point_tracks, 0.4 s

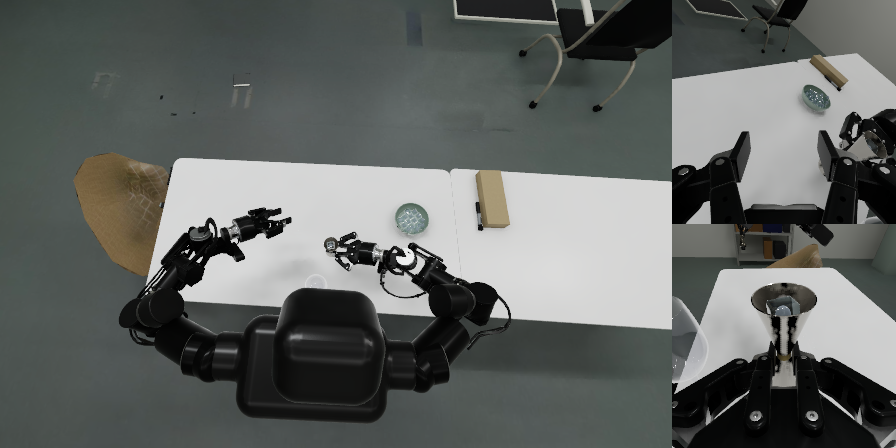R -19 84 1090, -91 -9 41, 22 -93 28, 20. L -169 -28 1035, 80 -31 52, 60 48 -64, 63. Camera 1212, 2 -34 -94
0: (363.5, 253.1, 1.040)
1: (329.3, 254.1, 1.084)
2: (331.9, 243.0, 1.095)
10: (249.8, 226.9, 0.974)
11: (290.8, 221.6, 1.009)
12: (278.2, 209.7, 1.062)

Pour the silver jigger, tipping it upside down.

0: (349.1, 252.3, 1.030)
1: (315.2, 253.4, 1.072)
2: (315.5, 247.4, 1.072)
10: (249.8, 226.8, 0.973)
11: (290.9, 221.7, 1.008)
12: (278.1, 209.6, 1.062)
